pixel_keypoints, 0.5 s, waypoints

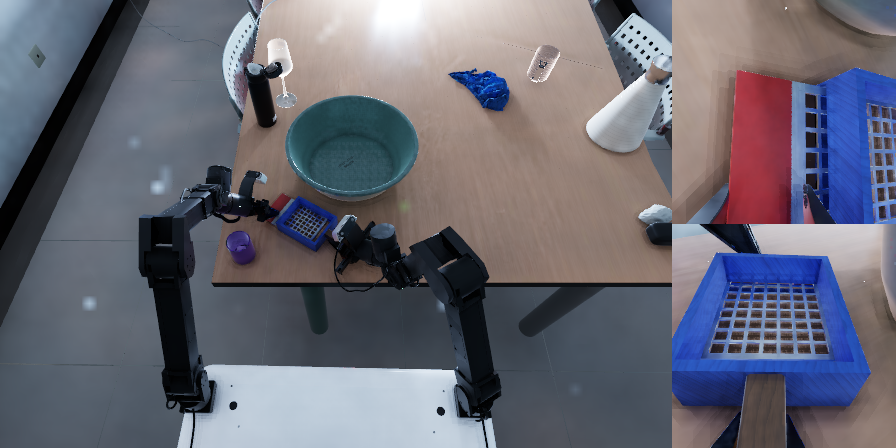R -2 42 1098, -75 -26 61, 57 -72 39, 20. L -189 -36 1149, 66 11 74, 72 19 -67, 39. Camera 980, -2 -52 -85

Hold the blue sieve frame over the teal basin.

R534543500496529502500521495 L408479495446488503437484493
